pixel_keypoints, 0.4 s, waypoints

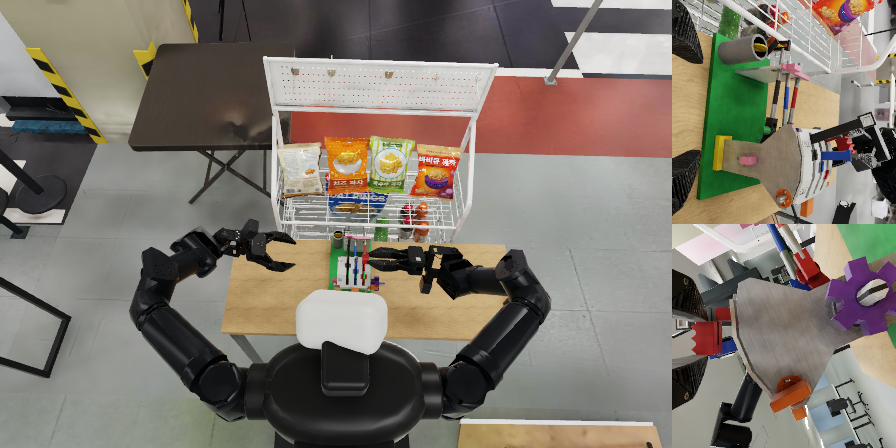R 108 108 1261, -100 -5 3, -5 59 -81, 30. L -131 102 1340, 88 20 43, 5 86 -50, 80. Camera 1347, 1 -50 -86

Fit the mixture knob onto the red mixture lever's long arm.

R571553500533548490533554509 L427536500461568498461524502
